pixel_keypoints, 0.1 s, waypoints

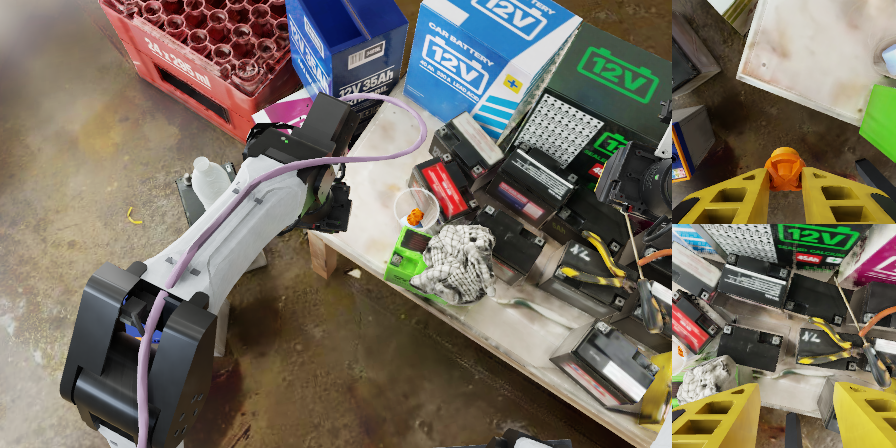R 337 -37 620, 15 -3 99, 93 35 -13, 38. L -22 -13 794, 11 19 98, 98 14 -14, 17. Camera 892, 0 -35 -94

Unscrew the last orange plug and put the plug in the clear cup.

R847444501774439500821463501 L512439493528478494508468494
